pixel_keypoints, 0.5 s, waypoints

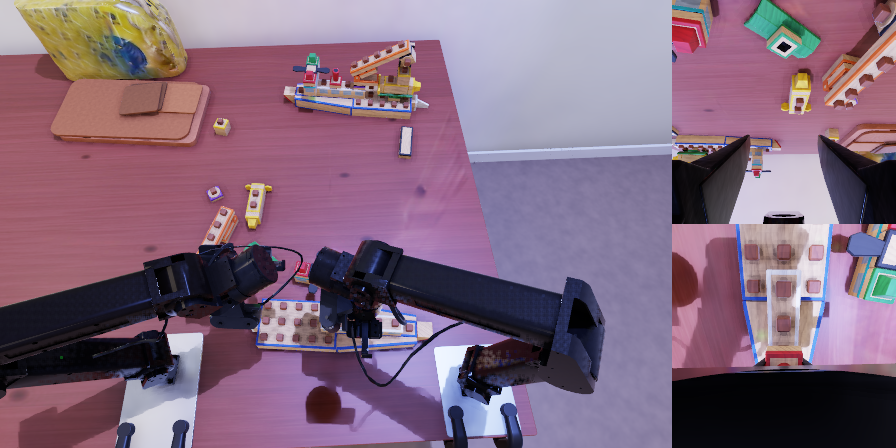R 52 175 762, 1 47 88, 4 -88 47, 31. L -170 46 753, 2 -29 96, -100 -2 2, 49. Camera 851, 0 -47 -88

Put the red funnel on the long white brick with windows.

R531612512527649520528633501 L391577500389537500429538500
